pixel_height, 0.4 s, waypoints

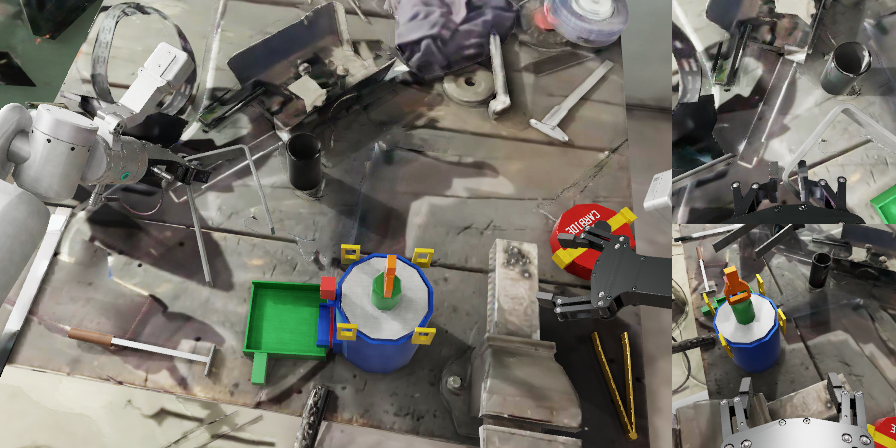R 247 607 261, -73 57 37, 46 0 89, 71. L -211 720 473, 28 82 50, 87 1 -50, 18. Camera 879, 0 89 46, 100 0 0

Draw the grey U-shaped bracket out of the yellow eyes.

R562270272 L151184133500490500482
